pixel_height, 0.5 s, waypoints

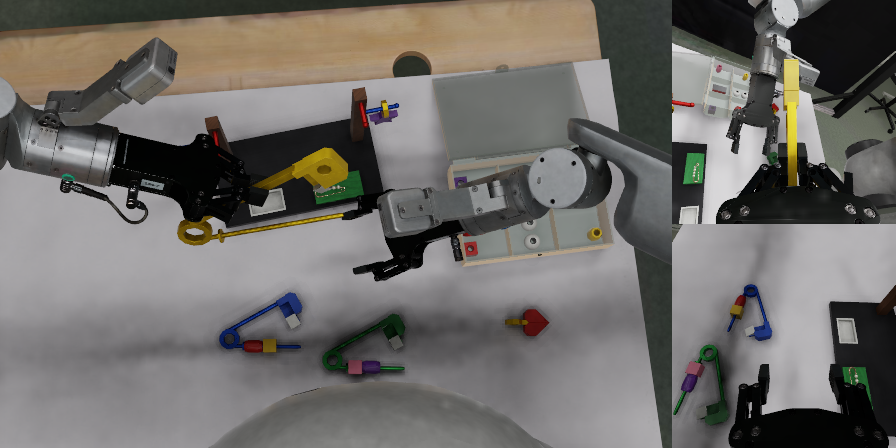R 30 1067 184, -80 58 -14, -21 -5 98, 56. L -78 892 203, 94 31 -15, 2 -47 -88, 8. Camera 1190, 0 98 19, 100 0 0

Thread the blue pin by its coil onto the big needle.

R311286100504483481499 L219189293504499498492
